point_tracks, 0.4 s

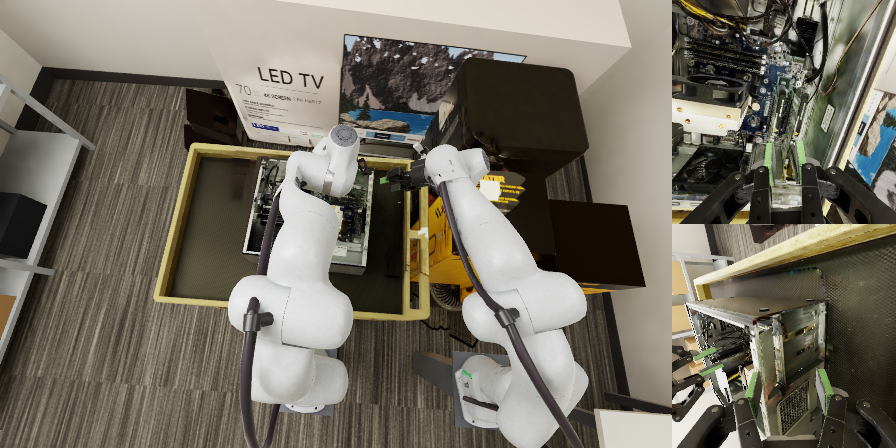R 190 -145 1144, -72 11 69, 68 30 66, 63. L 7 -148 1113, -5 22 98, -15 -97 21, 26. Camera 1218, 0 -30 -95
0: (417.4, 177.1, 1.062)
1: (381.3, 179.7, 1.117)
2: (394.3, 188.5, 1.172)
10: (339.8, 169.4, 0.995)
11: (336.9, 176.4, 1.117)
12: (338.8, 188.5, 1.108)

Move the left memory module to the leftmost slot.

0: (427.1, 180.5, 1.048)
1: (388.0, 182.2, 1.093)
2: (404.4, 193.5, 1.165)
10: (334.8, 165.1, 0.996)
11: (326.4, 179.6, 1.110)
12: (332.0, 188.3, 1.100)
